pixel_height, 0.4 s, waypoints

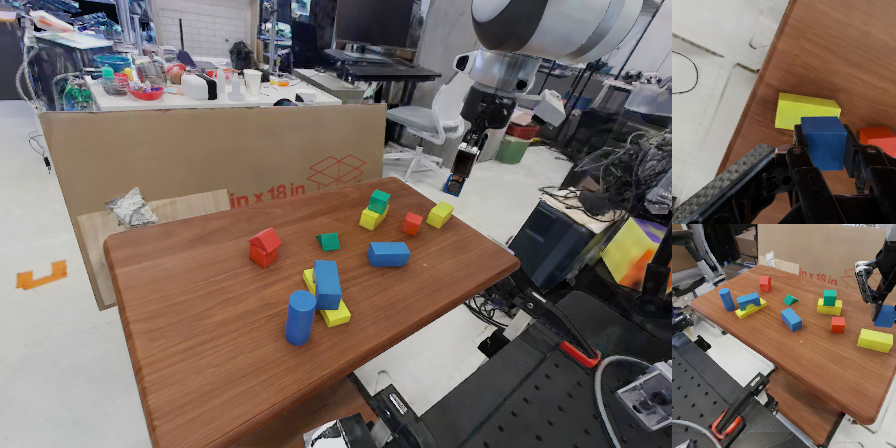R 268 242 538, 1 100 0, -49 0 -87, 29. Camera 333, 10 57 82, 99 -17 0

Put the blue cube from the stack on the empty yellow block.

R453183086501500501472
